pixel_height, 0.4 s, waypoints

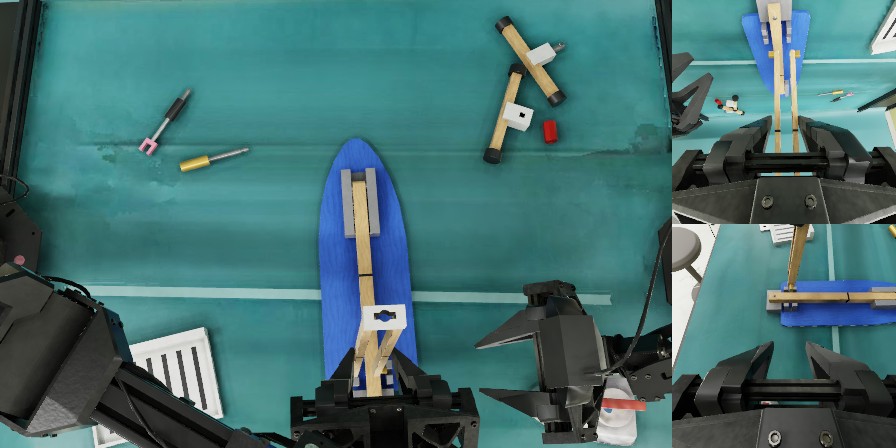R 149 712 43, -76 64 -4, -5 1 100, 35. L 26 631 40, -7 76 65, -100 -4 -5, 30. Camera 799, -1 96 27, 100 1 0

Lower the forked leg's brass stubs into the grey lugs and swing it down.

R487368088500500500501 L377379155510500497470
